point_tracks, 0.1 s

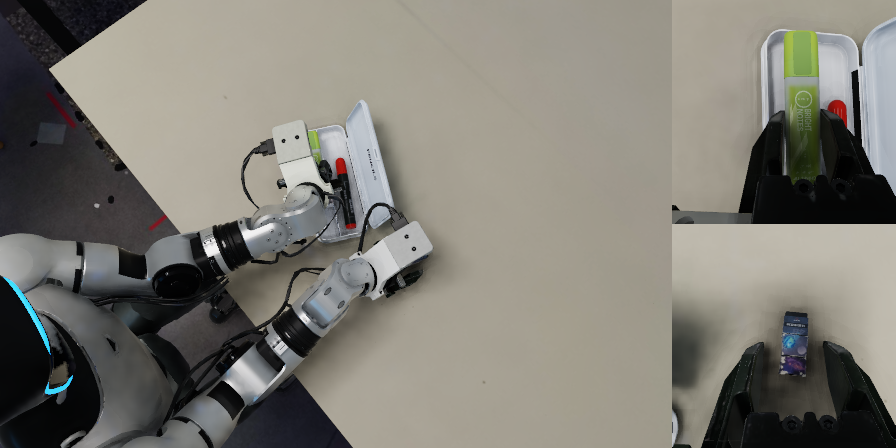R 123 59 855, 67 -17 72, 48 84 -25, 44. L -33 -94 862, 5 -47 88, 95 -24 -18, 25. Camera 857, -1 -24 -97
0: (364.7, 277.5, 0.768)
1: (400.7, 243.5, 0.863)
2: (420.5, 276.6, 0.847)
10: (309.5, 198.6, 0.756)
11: (329.0, 164.1, 0.858)
12: (303.7, 171.2, 0.866)

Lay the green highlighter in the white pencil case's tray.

0: (364.7, 277.5, 0.768)
1: (400.6, 243.3, 0.863)
2: (420.6, 276.7, 0.847)
10: (309.9, 198.8, 0.754)
11: (323.0, 165.6, 0.857)
12: (311.5, 168.7, 0.861)
